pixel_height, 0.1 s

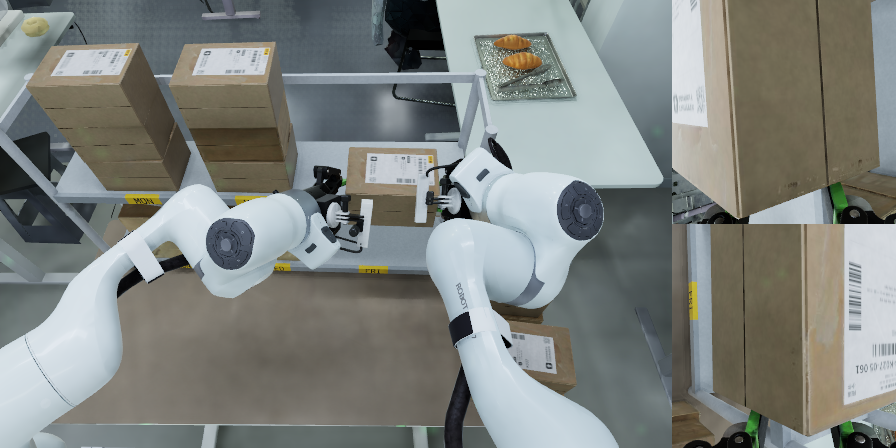R 164 675 518, -30 71 63, 5 -65 76, 41. L -26 680 533, 41 60 68, -5 76 -64, 46. Camera 1118, -5 82 56, 100 6 0

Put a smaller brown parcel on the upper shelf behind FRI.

R421175440499497502501 L335175440501494504500
